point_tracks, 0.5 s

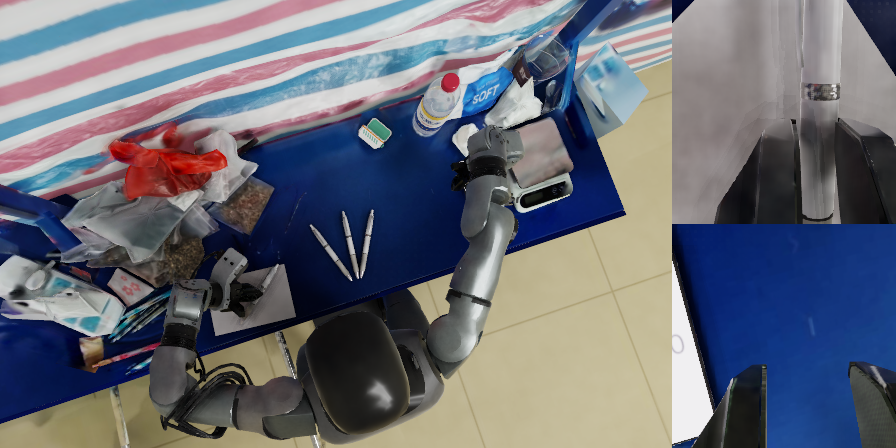R 250 -76 1097, -23 32 92, -96 6 -26, 24. L -164 141 1133, 64 5 77, 69 40 -60, 11. Camera 1182, 0 -11 -99
0: (490.1, 160.5, 0.986)
1: (471.1, 185.5, 1.103)
2: (450.9, 186.6, 1.091)
10: (208.8, 295.1, 1.041)
11: (261.0, 295.8, 1.124)
12: (252.0, 288.7, 1.142)

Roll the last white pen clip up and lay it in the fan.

0: (490.2, 160.5, 0.986)
1: (471.4, 185.5, 1.103)
2: (450.7, 186.6, 1.091)
10: (222.9, 304.7, 1.033)
11: (272.8, 287.5, 1.117)
12: (263.3, 283.7, 1.132)
